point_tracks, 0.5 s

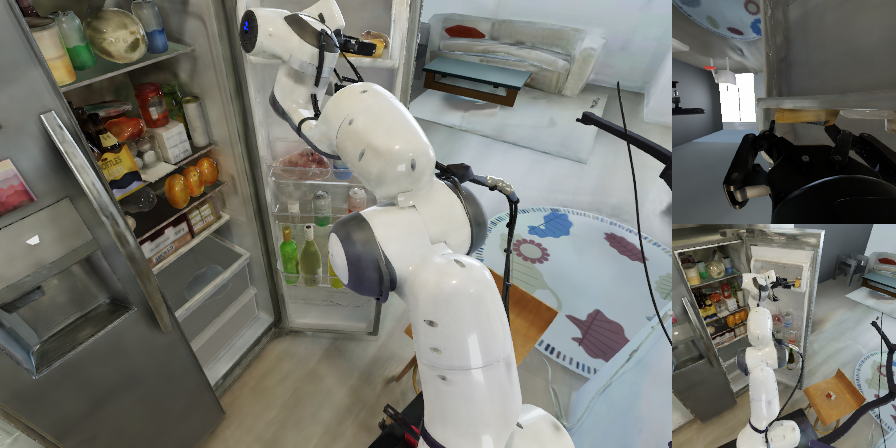R 59 -439 888, 63 -29 72, -75 -45 48, 87. Camera 1756, 0 -75 -66
0: (328.7, 40.6, 0.802)
1: (378.1, 49.1, 0.863)
2: (343.5, 39.7, 0.914)

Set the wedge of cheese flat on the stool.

0: (330.5, 43.9, 0.816)
1: (379.3, 54.0, 0.876)
2: (345.7, 45.3, 0.930)
